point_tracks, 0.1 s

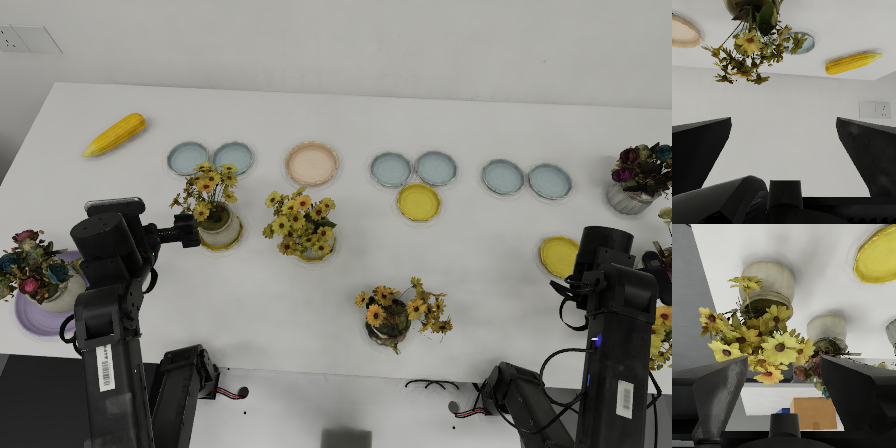R 482 144 705, 66 28 70, -8 -90 44, 56. L -312 -10 710, -12 -49 86, -99 12 -6, 87. Camera 889, 0 -47 -89
0: (600.6, 296.0, 0.621)
1: (623.0, 329.2, 0.688)
2: (606.1, 285.7, 0.722)
10: (135.6, 257.2, 0.606)
11: (125.4, 222.3, 0.706)
12: (187.9, 214.8, 0.713)

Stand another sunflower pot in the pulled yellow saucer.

0: (601.6, 296.8, 0.620)
1: (625.8, 330.7, 0.685)
2: (608.5, 286.2, 0.720)
10: (135.3, 257.1, 0.606)
11: (125.0, 222.3, 0.706)
12: (188.1, 214.6, 0.713)
